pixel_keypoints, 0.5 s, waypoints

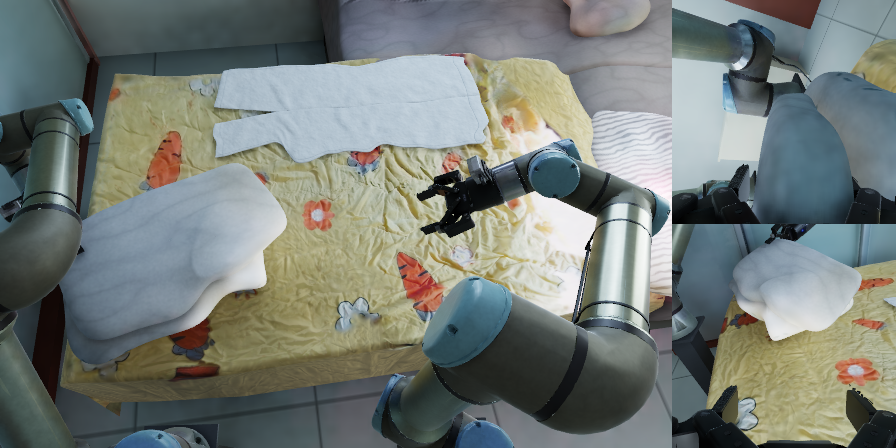R 183 -21 1001, -85 33 41, -2 -79 61, 88. L -558 68 1006, 53 84 -4, -35 27 90, 71. Camera 1125, 3 -46 -89

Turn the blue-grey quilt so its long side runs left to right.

R617458562567498523565470551 L244443532262521508258514543
